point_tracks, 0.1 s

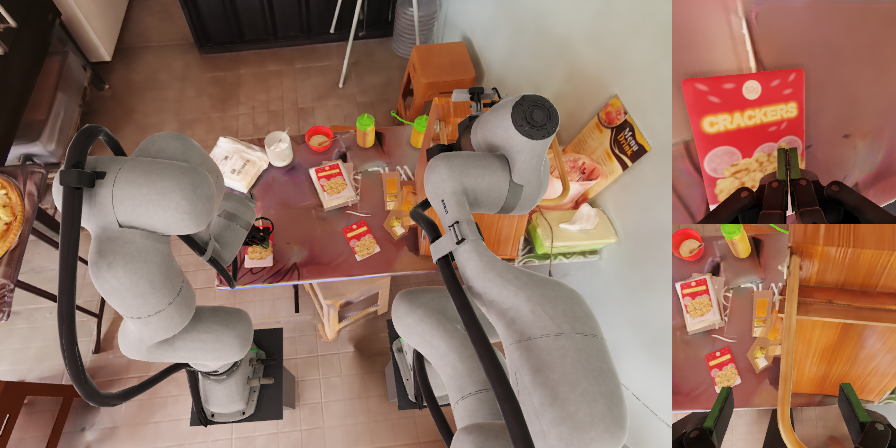R 272 -155 862, -2 -2 100, 100 -8 2, 86. L -229 65 1205, 37 39 85, 92 -25 -29, 0. Camera 1103, -2 -47 -88
0: (474.4, 146.7, 0.742)
1: (431.4, 158.3, 0.861)
2: (476.8, 154.9, 0.863)
10: (243.3, 230.2, 1.104)
11: (267.5, 243.4, 1.202)
12: (262.1, 244.9, 1.208)

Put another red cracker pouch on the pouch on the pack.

10: (228.7, 235.6, 1.110)
11: (253.5, 249.6, 1.207)
12: (248.2, 250.9, 1.213)
